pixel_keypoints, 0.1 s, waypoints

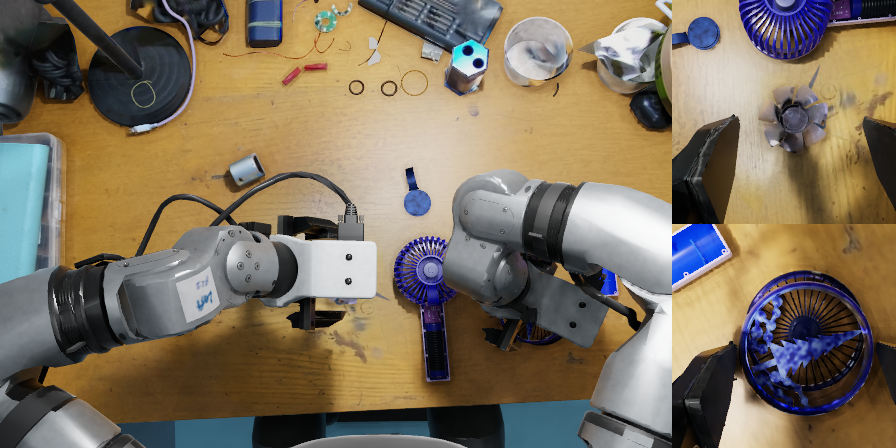R 211 89 681, 49 32 81, -44 89 -8, 79. L 3 51 631, 55 11 83, -2 99 -12, 69. Camera 714, -6 -12 -99

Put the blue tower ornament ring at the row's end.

R662584499709573498677675500 L426564500502629501503523499
